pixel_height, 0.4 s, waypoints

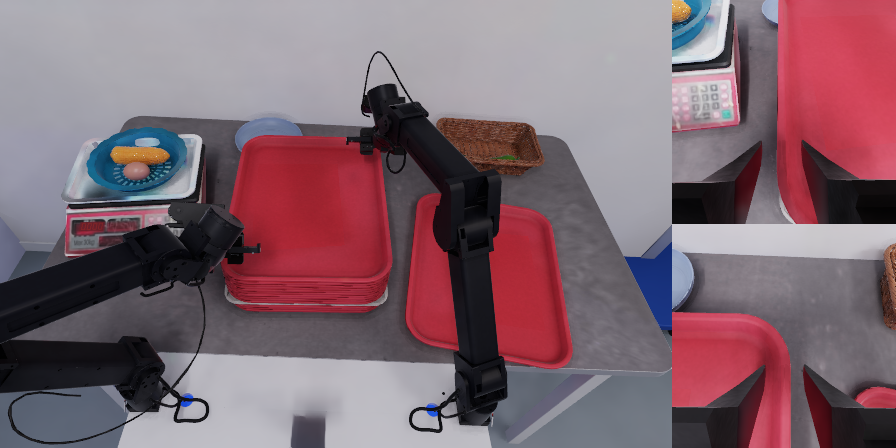R 135 677 828, 0 78 63, 100 -1 1, 34. L -198 677 526, 0 66 75, 100 0 0, 34. Camera 840, 3 76 65, 100 -4 0

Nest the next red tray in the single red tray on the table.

R379154143501500500501 L223249141500500500501
